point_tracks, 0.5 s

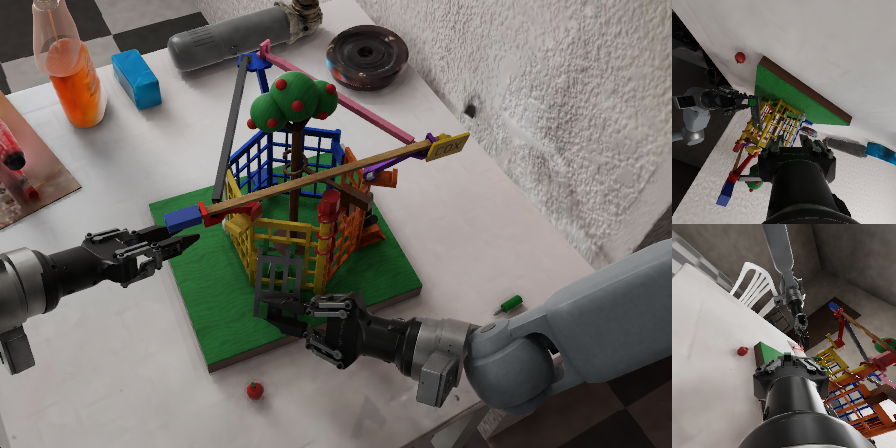R -82 107 851, -94 -19 28, 12 -96 -27, 18. L -192 14 867, 72 -26 65, -70 -28 66, 36. Camera 845, 8 -58 -81
0: (361.7, 333.6, 0.817)
1: (267.8, 324.6, 0.856)
2: (270.6, 296.4, 0.846)
10: (93.3, 264.1, 0.789)
11: (171.2, 228.9, 0.885)
12: (195.9, 242.0, 0.848)

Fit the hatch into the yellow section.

0: (360.3, 336.2, 0.838)
1: (270.2, 314.3, 0.874)
2: (271.2, 301.3, 0.864)
10: (93.1, 264.3, 0.790)
11: (170.9, 229.3, 0.886)
12: (195.8, 242.4, 0.849)
